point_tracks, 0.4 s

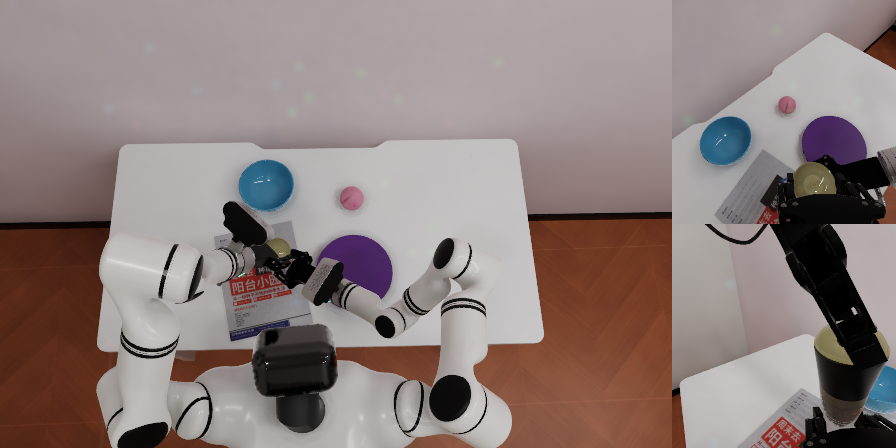R -128 87 1252, -75 -31 58, 54 -80 27, 35. L -128 54 1147, 35 -8 94, 73 66 -21, 56. Camera 1392, 1 -32 -95
0: (318.7, 280.7, 1.181)
1: (274.1, 271.3, 1.244)
2: (287.7, 251.8, 1.259)
10: (248.1, 257.0, 1.035)
11: (288.7, 261.2, 1.139)
12: (263.7, 237.5, 1.156)

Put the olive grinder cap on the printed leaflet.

0: (318.9, 280.6, 1.182)
1: (278.9, 264.9, 1.250)
2: (283.8, 257.9, 1.255)
10: (247.1, 254.1, 1.017)
11: (281.6, 252.2, 1.126)
12: (270.0, 241.1, 1.133)
